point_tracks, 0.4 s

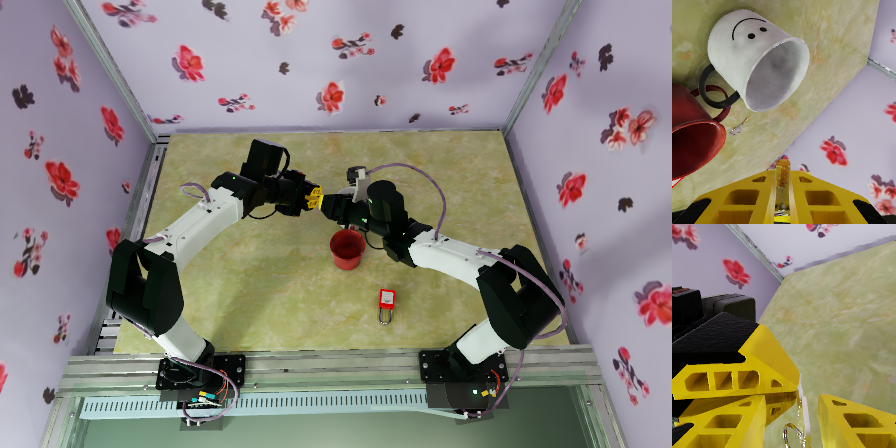R -20 -58 905, -76 -36 54, 61 -9 79, 27. L -46 -67 915, 69 4 72, 29 -93 -23, 6. Camera 947, 0 -51 -86
0: (368.5, 217.1, 0.840)
1: (321.1, 199.8, 0.887)
2: (333.5, 199.0, 0.924)
10: (276.0, 190.9, 0.828)
11: (318.1, 190.7, 0.912)
12: (315.0, 201.2, 0.918)

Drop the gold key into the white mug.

0: (369.0, 217.8, 0.842)
1: (322.5, 200.5, 0.891)
2: (333.1, 200.0, 0.923)
10: (275.9, 190.9, 0.828)
11: (317.7, 192.0, 0.912)
12: (315.4, 200.0, 0.917)
